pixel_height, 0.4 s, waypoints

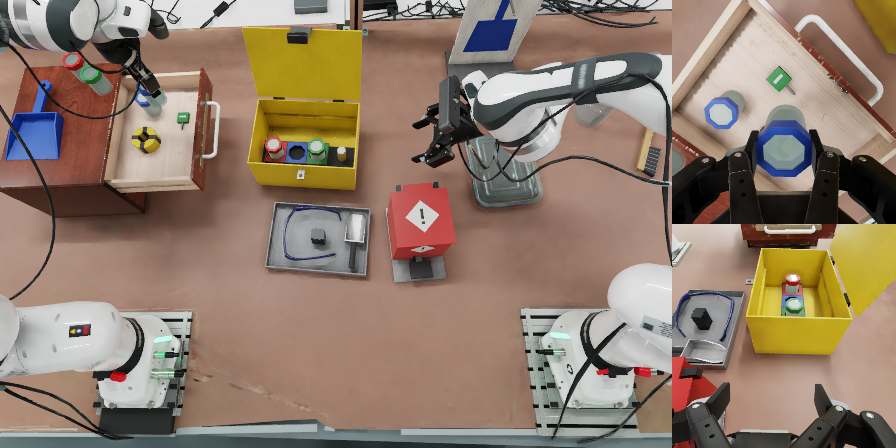R 149 867 496, -70 71 7, 9 0 100, 88. L -459 742 587, -3 100 1, 70 3 -72, 46. Camera 1038, -4 95 32, 100 5 0

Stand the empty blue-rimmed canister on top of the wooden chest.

R414144171500500500499 L076080323499440497460
